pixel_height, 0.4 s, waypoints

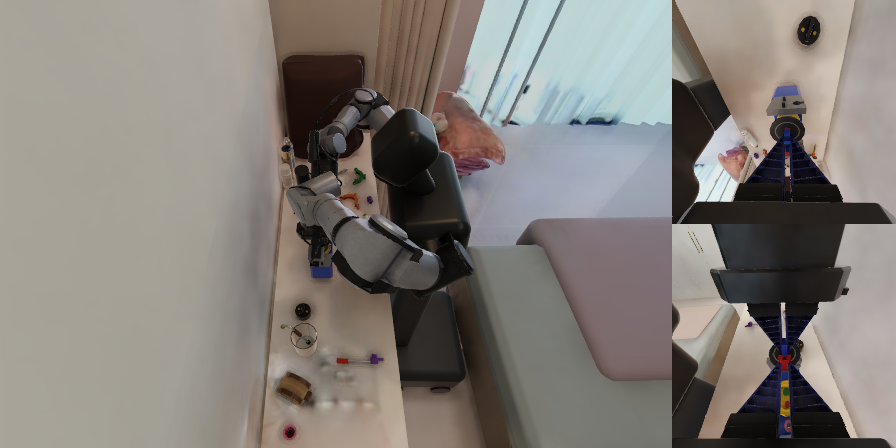R -50 902 651, -4 44 -90, -100 1 5, 12. L -51 902 616, 1 99 12, -100 1 5, 8. Camera 1118, 0 79 61, 100 0 0

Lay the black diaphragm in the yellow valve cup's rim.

R320236218498500500488 L320241218502501500492
